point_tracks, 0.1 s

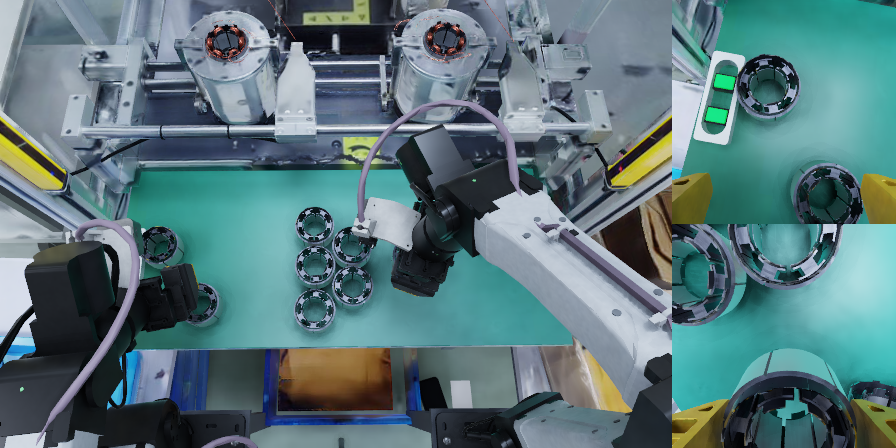R 109 45 671, -14 29 94, 32 -89 33, 60. L -245 75 620, -5 -26 96, 98 -19 0, 76. Camera 722, 0 -35 -94
0: (443.2, 232.4, 0.558)
1: (405.4, 282.1, 0.658)
2: (420.4, 230.6, 0.684)
10: (112.2, 323.5, 0.505)
11: (185.1, 274.5, 0.620)
12: (113.1, 288.3, 0.620)

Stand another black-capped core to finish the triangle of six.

0: (434.3, 230.5, 0.563)
1: (401.6, 267.7, 0.669)
2: (404.8, 242.1, 0.682)
10: (112.5, 326.7, 0.515)
11: (182.4, 274.4, 0.630)
12: (113.2, 292.6, 0.631)
